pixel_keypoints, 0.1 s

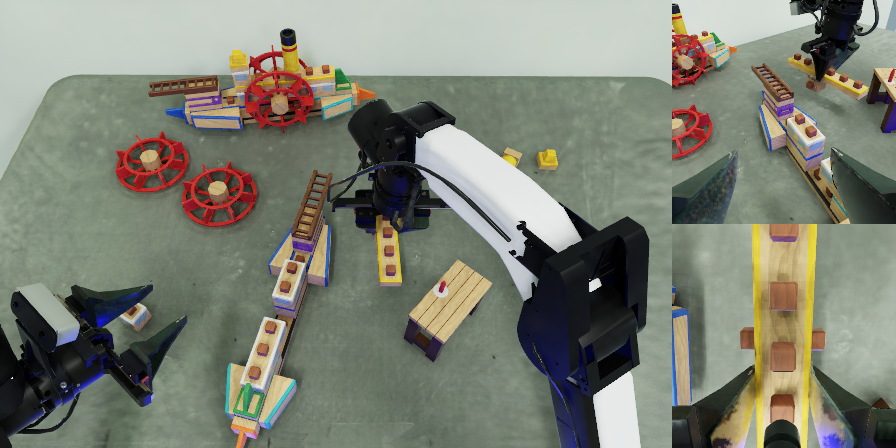R 78 7 760, -2 45 90, 100 1 2, 31. L -200 97 565, 62 -41 67, 76 53 -37, 59. Camera 715, 0 -57 -82

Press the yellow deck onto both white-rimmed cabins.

R556425421537489434551489433 L187721505310638527257590516
